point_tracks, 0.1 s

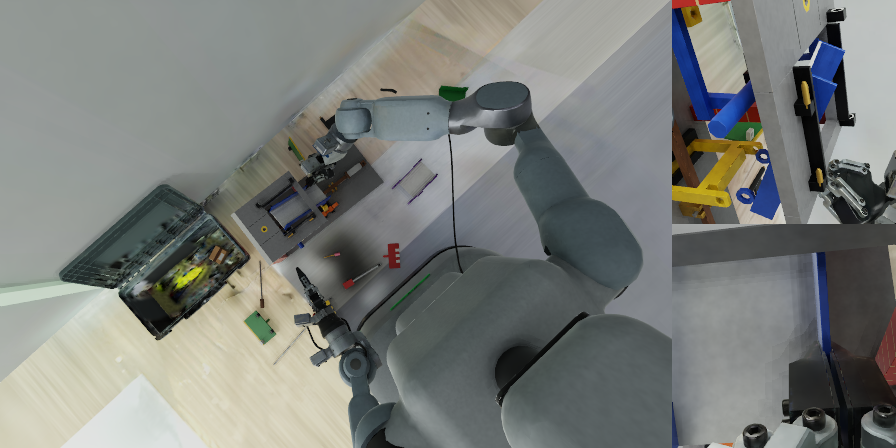R -91 -117 1124, -46 52 72, -64 -75 13, 3. L -103 138 998, -53 -76 38, -6 -42 -91, 101. Camera 1283, 0 -6 -100
0: (323.8, 162.6, 1.038)
1: (309.4, 189.7, 1.122)
2: (304.8, 184.3, 1.125)
10: (321.4, 309.3, 0.952)
11: (296.0, 266.4, 0.943)
12: (302.5, 279.1, 1.052)

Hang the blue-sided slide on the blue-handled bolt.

0: (323.8, 162.4, 1.041)
1: (309.2, 189.1, 1.126)
2: (305.2, 184.5, 1.128)
10: (321.3, 309.3, 0.952)
11: (296.0, 266.4, 0.943)
12: (302.5, 279.1, 1.053)
